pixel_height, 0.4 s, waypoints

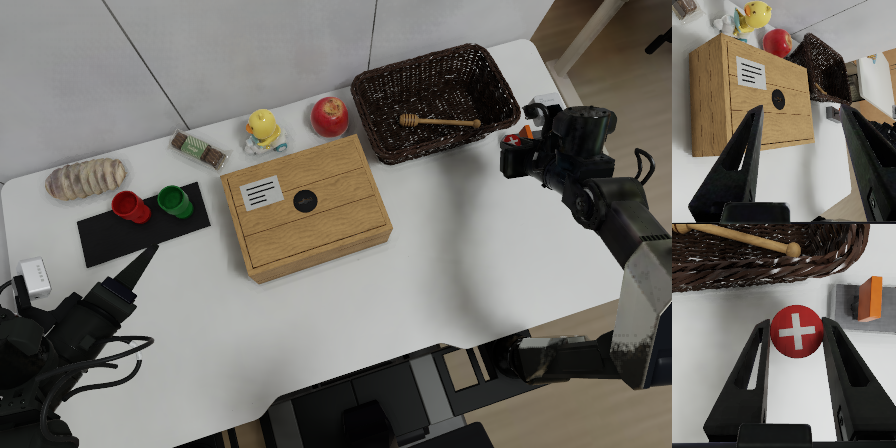R 316 717 354, -16 72 68, 97 1 22, 29. L -246 560 116, 37 38 85, 59 -80 10, 46. Camera 855, 0 96 27, 100 0 0

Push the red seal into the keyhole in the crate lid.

R428164168502476501471 L146256295500500500501
